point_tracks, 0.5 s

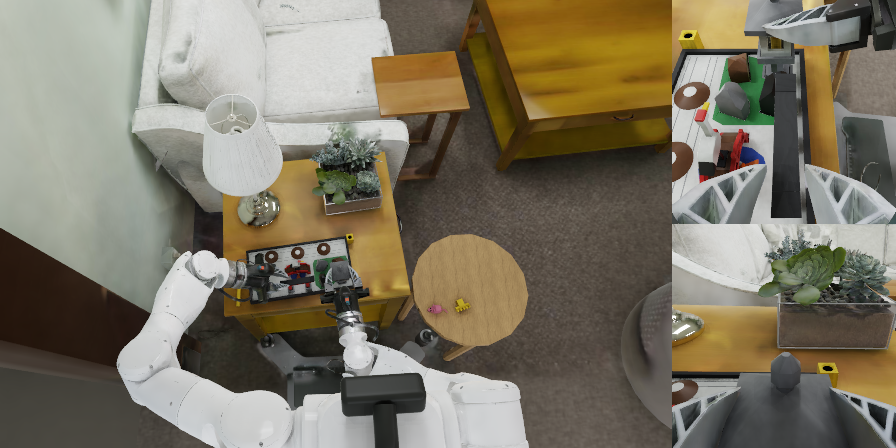R 14 149 1392, -16 -78 61, 99 -15 6, 58. L -157 174 1366, 70 18 69, 16 90 -40, 23. Camera 1433, -1 -40 -92
0: (347.1, 306.8, 1.319)
1: (328.0, 274.2, 1.390)
2: (352.9, 270.3, 1.395)
10: (251.4, 277.3, 1.283)
11: (285.0, 288.2, 1.357)
12: (283.4, 274.5, 1.375)

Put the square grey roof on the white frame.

0: (348.7, 306.6, 1.318)
1: (331.5, 273.8, 1.390)
2: (352.9, 270.5, 1.394)
10: (251.4, 277.4, 1.283)
11: (285.0, 288.1, 1.358)
12: (283.5, 274.7, 1.375)
